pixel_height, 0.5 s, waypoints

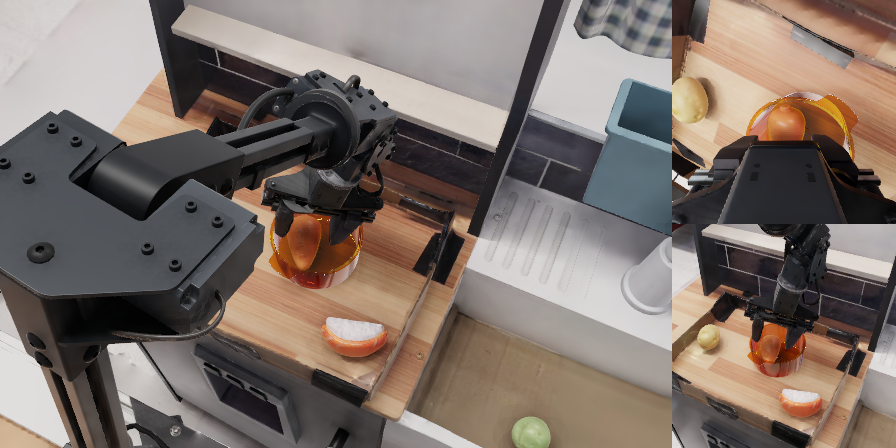R -23 563 321, -28 96 1, 96 28 -3, 41. Camera 751, 0 87 50, 100 0 0

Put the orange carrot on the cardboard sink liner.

R306234171500499494499
